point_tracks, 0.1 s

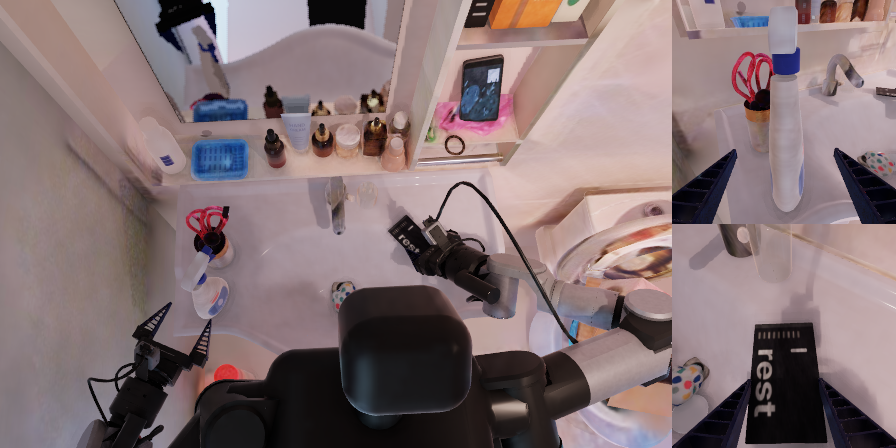R 202 43 1252, -51 -32 80, 75 -63 22, 65. L -314 193 1072, 37 -82 42, 93 36 -11, 94. Camera 1214, 0 -34 -94
0: (450.3, 259.5, 1.156)
1: (405.0, 252.3, 1.243)
2: (429.1, 230.7, 1.262)
10: (159.4, 367.8, 1.021)
11: (212.8, 324.9, 1.066)
12: (165.1, 304.4, 1.078)

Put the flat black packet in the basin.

0: (446.0, 261.2, 1.147)
1: (406.1, 248.7, 1.238)
2: (418.7, 237.1, 1.247)
10: (159.4, 367.8, 1.021)
11: (213.0, 325.0, 1.066)
12: (164.9, 304.3, 1.078)
